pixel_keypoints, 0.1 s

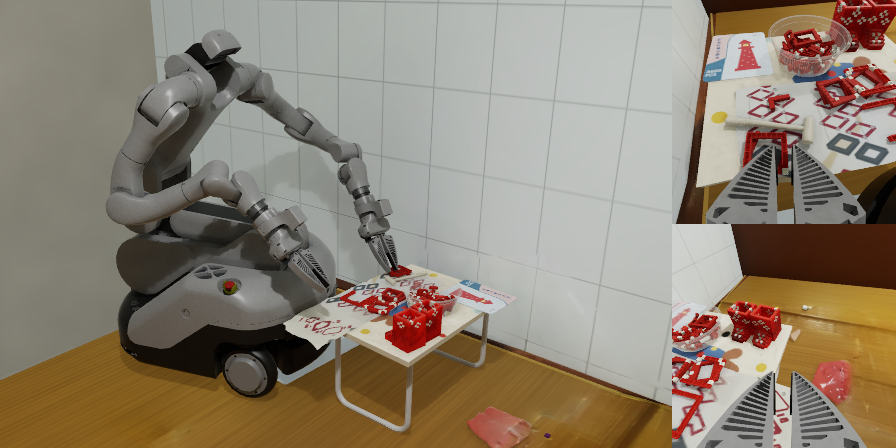R -36 156 1694, 66 75 -9, -47 30 -83, 20. L 173 136 2066, 36 92 -18, -80 21 -56, 20. Camera 868, 0 -94 -34

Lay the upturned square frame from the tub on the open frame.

R456538500491585502482595498 L541512500549566499560561502
